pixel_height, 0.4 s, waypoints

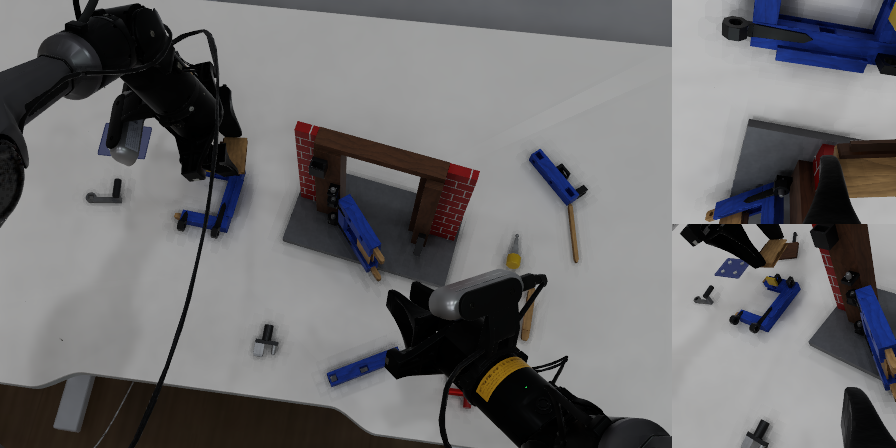R 74 701 219, -52 47 71, 85 37 38, 22. L -132 776 432, 33 94 -2, 3 1 100, 46. Camera 886, 0 92 40, 100 0 0

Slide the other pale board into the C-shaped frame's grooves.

R386300247487506555501 L244167191523540488489
